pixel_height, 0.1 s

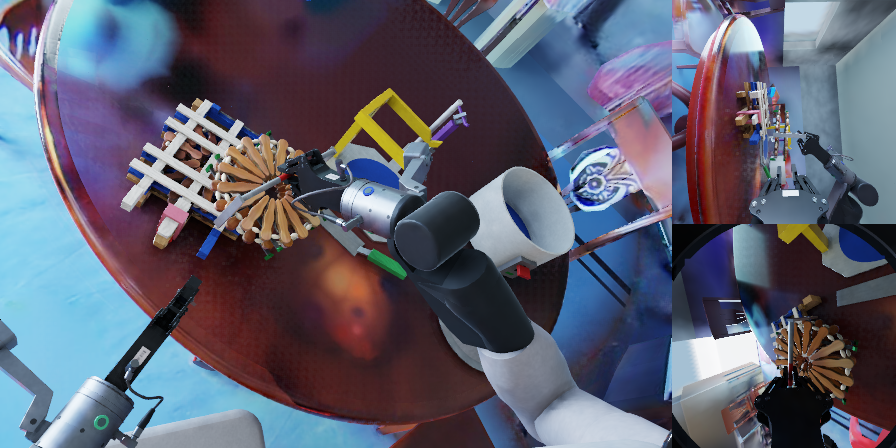R 191 517 391, -43 70 58, 49 71 -50, 8. L 94 574 219, 45 -1 89, 1 -100 -2, 18. Camera 697, 40 77 49, 89 -46 0

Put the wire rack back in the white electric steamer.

R287173181500500500492 L183297123499501499501
